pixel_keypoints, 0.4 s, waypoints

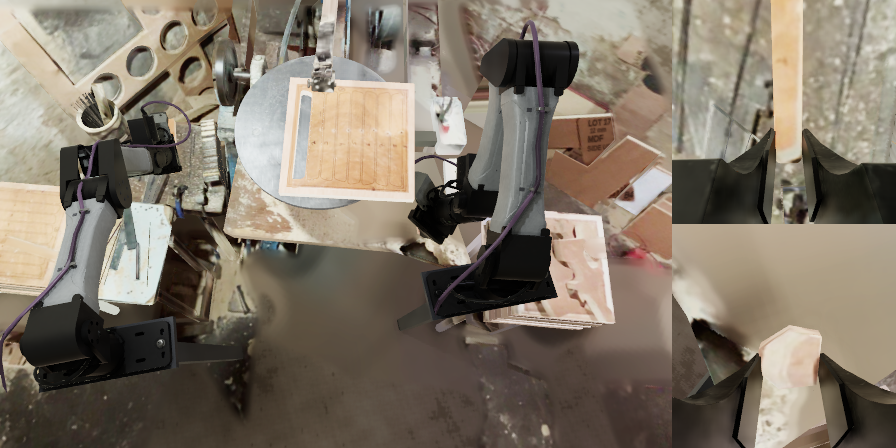R 212 3 1000, -45 8 89, 49 -81 32, 44. L -463 -168 1215, -13 -26 96, 98 -15 9, 21. Camera 716, 0 -29 -96

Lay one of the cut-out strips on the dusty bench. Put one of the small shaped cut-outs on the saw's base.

R627495501589507507591497493 L327421501342410500335412502
